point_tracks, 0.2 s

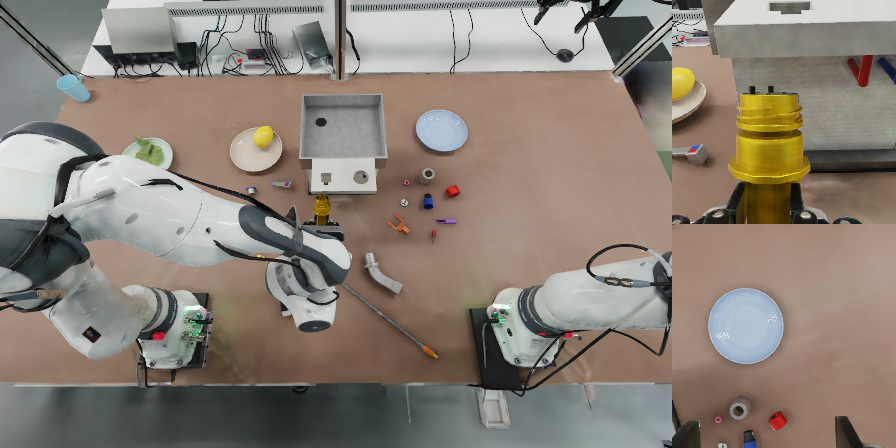R 499 -446 639, -2 30 95, 97 24 -6, 84. L -41 -18 844, 0 -66 75, 100 1 1, 27. Camera 937, -1 -35 -94
0: (605.4, -34.9, 0.525)
1: (533.1, 22.7, 0.643)
2: (579.7, 31.8, 0.636)
10: (320.8, 247.1, 0.754)
11: (330.0, 218.0, 0.844)
12: (314.5, 217.9, 0.844)

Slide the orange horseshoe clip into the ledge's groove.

10: (340.6, 253.0, 0.784)
11: (342.8, 219.0, 0.856)
12: (336.0, 219.1, 0.856)
